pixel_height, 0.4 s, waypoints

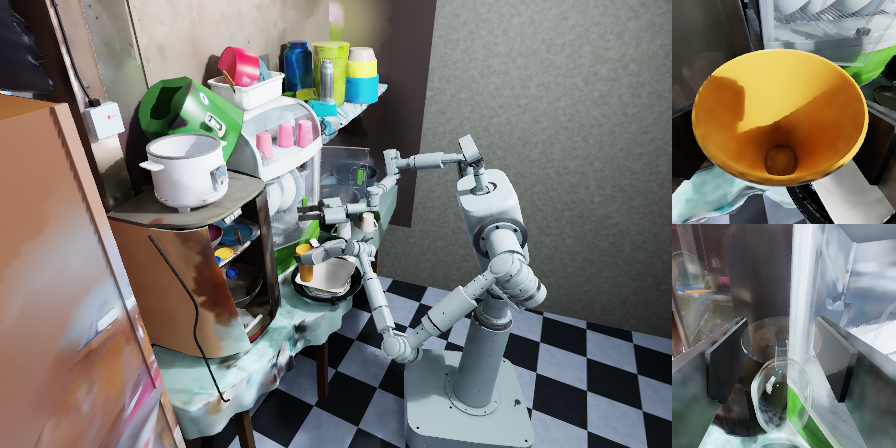R -145 840 1451, -99 1 -17, -17 -4 98, 52. L -122 944 1304, -58 53 62, 73 0 68, 76. Base. Camera 1238, 0 52 85, 100 0 0

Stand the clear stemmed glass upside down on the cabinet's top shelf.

R300170593501513512496 L305255292500500500496 B500500501
